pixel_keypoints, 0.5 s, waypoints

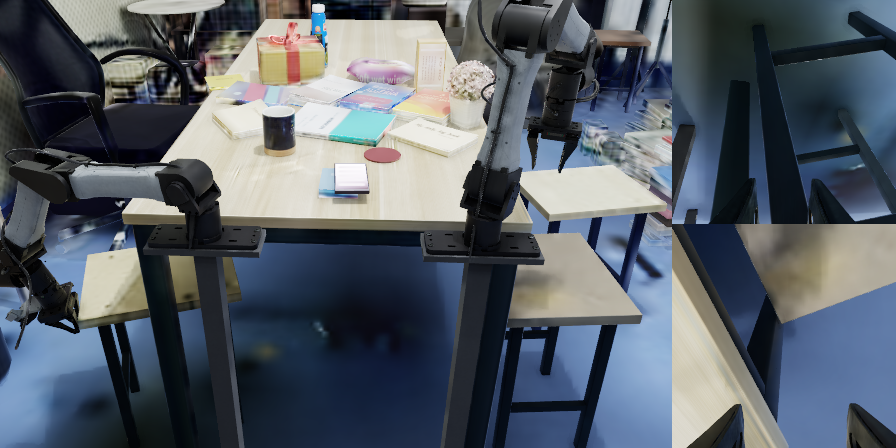R 439 -125 1247, -4 89 45, 94 19 -30, 50. L -618 238 1415, 24 75 62, -19 -59 78, 26. Camera 580, 0 -87 -50

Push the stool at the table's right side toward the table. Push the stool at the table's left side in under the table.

R745353496715431498747438503 L196573488224615490220637490
